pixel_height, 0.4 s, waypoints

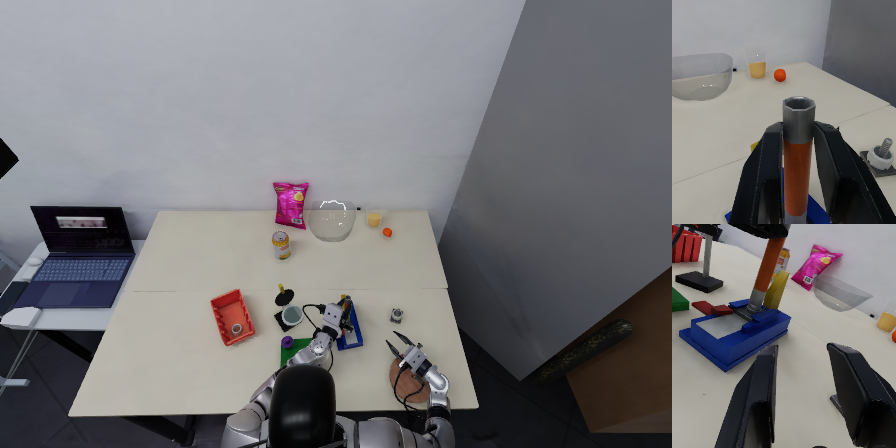R 188 993 400, -68 3 74, 69 -32 65, 31. L 48 937 491, 48 5 88, 88 -5 -47, 18. Camera 1089, 1 76 65, 100 -2 0

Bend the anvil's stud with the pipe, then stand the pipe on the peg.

R392338096500500500501 L346299150486499496482
